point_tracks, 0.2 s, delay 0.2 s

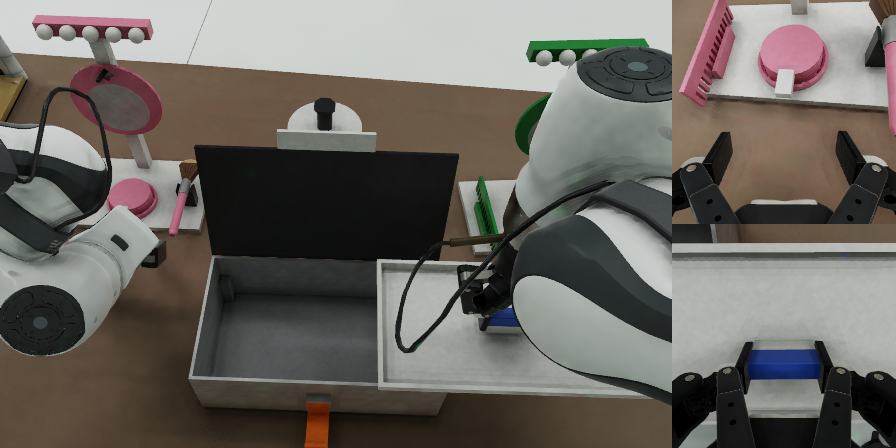R 191 107 638, 0 59 81, 100 3 -2, 51. L -322 28 841, -18 -17 97, 98 1 18, 87. Camera 733, 1 -59 -81
0: (538.1, 262.6, 0.541)
1: (475.4, 319.1, 0.639)
2: (539.7, 321.0, 0.637)
10: (98.2, 261.9, 0.724)
11: (154.6, 243.1, 0.850)
12: (78.1, 242.9, 0.831)

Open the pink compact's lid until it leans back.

0: (452.0, 254.3, 0.545)
1: (420.3, 312.5, 0.642)
2: (447.6, 313.6, 0.641)
10: (97.8, 265.9, 0.734)
11: (131.8, 240.5, 0.853)
12: (97.8, 240.8, 0.844)
